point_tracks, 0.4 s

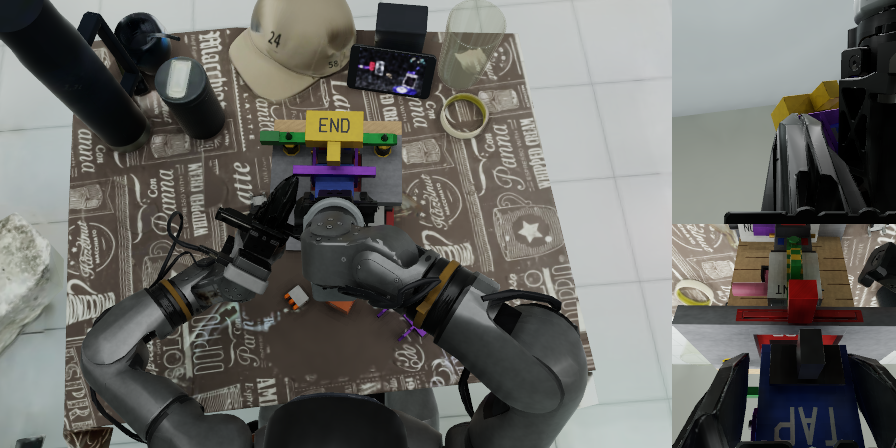R 1 -30 628, 3 -34 94, -100 0 3, 57. L -50 -44 582, 44 -67 -60, 89 43 17, 0. Camera 873, -2 -27 -96
0: (333.6, 234.7, 0.515)
1: (368.7, 199.5, 0.627)
2: (305.5, 199.4, 0.629)
10: (254.1, 252.8, 0.653)
11: (299.1, 188.6, 0.583)
12: (283.0, 180.7, 0.580)

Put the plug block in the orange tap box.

0: (331.7, 247.3, 0.485)
1: (374.9, 210.0, 0.597)
2: (297.5, 210.9, 0.601)
10: (237.8, 266.5, 0.671)
11: (305.6, 223.8, 0.608)
12: (260.3, 198.1, 0.590)
